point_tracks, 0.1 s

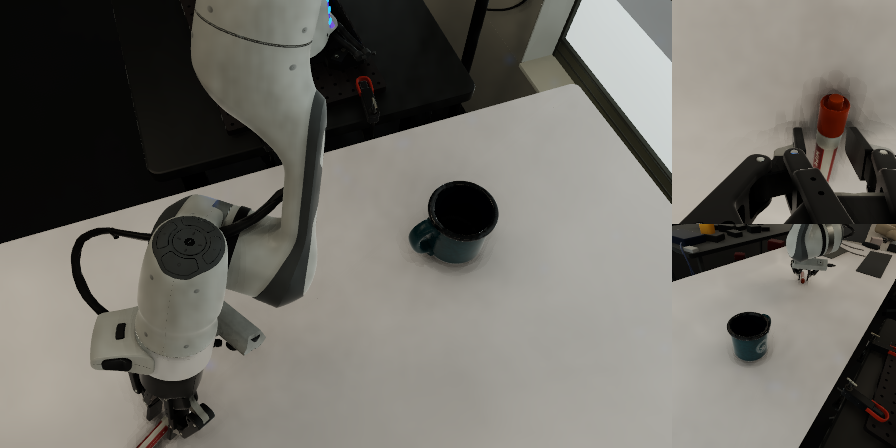R -231 265 783, -26 73 64, 77 55 -32, 37. Camera 825, 0 -51 -86
0: (171.7, 370.3, 0.707)
1: (150.5, 407.0, 0.792)
2: (179.1, 434.8, 0.774)

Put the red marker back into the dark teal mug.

0: (171.6, 371.8, 0.708)
1: (159.6, 417.9, 0.787)
2: (169.6, 427.7, 0.781)
